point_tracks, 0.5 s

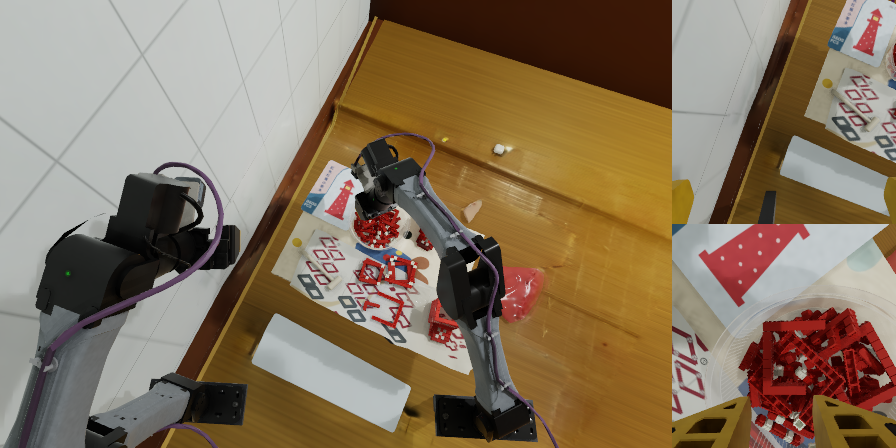R 86 -39 969, -19 23 95, 88 -39 27, 27. L -227 21 620, 2 -12 99, 100 5 -2, 93. Camera 997, 1 -36 -93
0: (384.3, 194.4, 0.855)
1: (361.8, 212.2, 0.963)
2: (377.3, 205.3, 0.976)
10: (163.5, 251.1, 0.501)
11: (232.4, 238.5, 0.619)
12: (164.2, 235.4, 0.621)

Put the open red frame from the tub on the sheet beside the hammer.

0: (381.0, 195.9, 0.853)
1: (358.9, 215.0, 0.960)
2: (374.3, 207.9, 0.974)
10: (163.4, 251.1, 0.501)
11: (232.3, 238.5, 0.619)
12: (164.2, 235.4, 0.621)
